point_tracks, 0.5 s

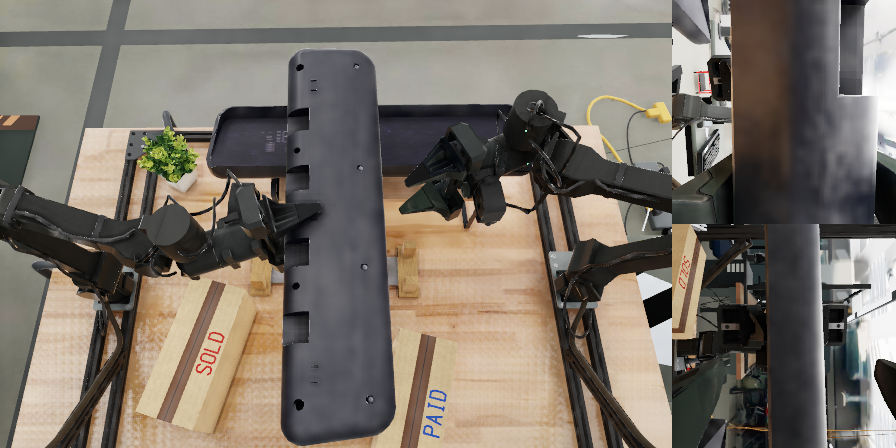R 105 -42 735, -91 39 -16, -2 -41 -91, 79. L -27 -7 723, 95 -30 -1, -13 -39 -91, 54. Camera 1015, 0 -41 -91
0: (481.9, 162.9, 0.754)
1: (405.8, 209.8, 0.780)
2: (413.5, 177.2, 0.690)
10: (235.0, 244.4, 0.723)
11: (312.1, 207.8, 0.689)
12: (320.7, 228.8, 0.756)

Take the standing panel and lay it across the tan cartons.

0: (475.7, 162.7, 0.750)
1: (400.0, 210.8, 0.779)
2: (405.3, 177.8, 0.687)
10: (235.0, 244.5, 0.724)
11: (312.9, 210.1, 0.695)
12: (320.1, 227.0, 0.750)
